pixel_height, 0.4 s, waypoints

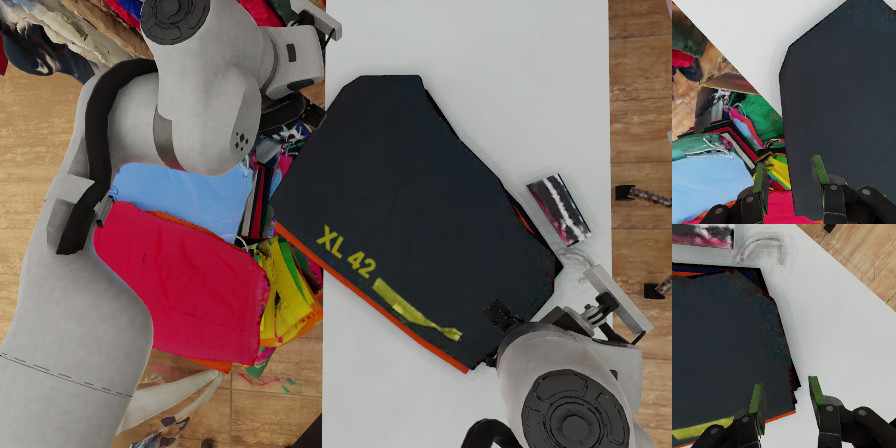R 68 721 -123, 0 100 0, 68 0 -73, 44. L -250 721 206, 0 100 -1, 83 0 -56, 44. Camera 1055, -26 96 4, 97 26 0

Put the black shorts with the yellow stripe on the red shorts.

R521330260500495500500 L317124259500502500499
